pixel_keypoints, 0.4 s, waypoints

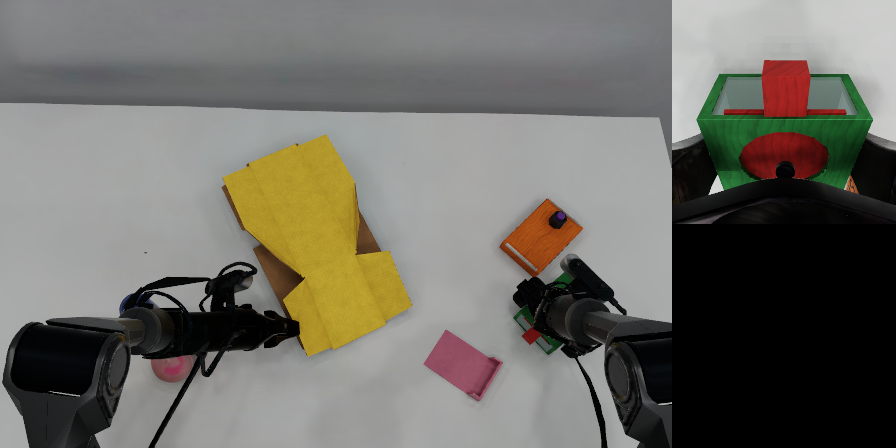R 368 159 1071, 27 16 95, -63 -71 31, 83. L -80 166 1002, 70 9 71, -71 19 68, 24. Camera 1065, 1 -41 -91

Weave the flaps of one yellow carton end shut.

R718636500728659506701618494 L409658528458656527478653525
